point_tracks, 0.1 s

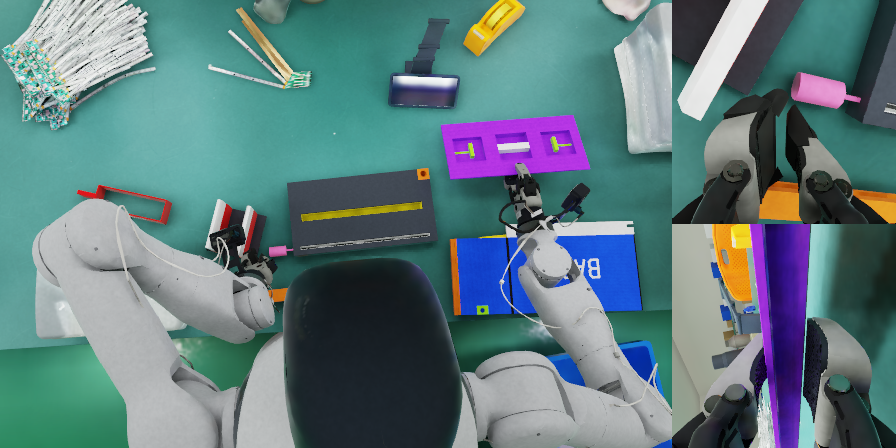R 413 -124 1228, -6 -89 46, 5 46 89, 21. L -169 79 1211, -1 -34 94, 93 -35 -12, 0. Camera 1279, 0 -16 -99
0: (530.1, 216.0, 1.173)
1: (520.6, 164.4, 1.210)
2: (516.1, 174.2, 1.246)
10: (252.9, 283.0, 1.098)
11: (264.4, 257.7, 1.209)
12: (256.3, 260.8, 1.212)

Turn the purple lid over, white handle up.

0: (525.2, 216.3, 1.194)
1: (514.8, 168.4, 1.242)
2: (512.5, 173.2, 1.259)
10: (252.8, 283.0, 1.098)
11: (264.4, 257.6, 1.209)
12: (256.2, 260.7, 1.212)
